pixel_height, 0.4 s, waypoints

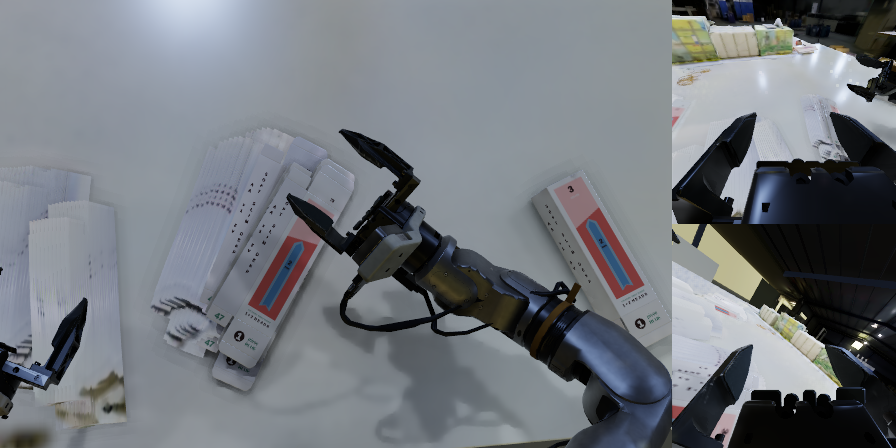R -12 764 250, -78 -21 59, 59 -56 58, 82. L -267 727 122, 34 28 90, 94 -5 -34, 81. Camera 916, 0 97 25, 100 0 0

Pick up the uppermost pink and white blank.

R345162136457508526500 L051288187518507526492
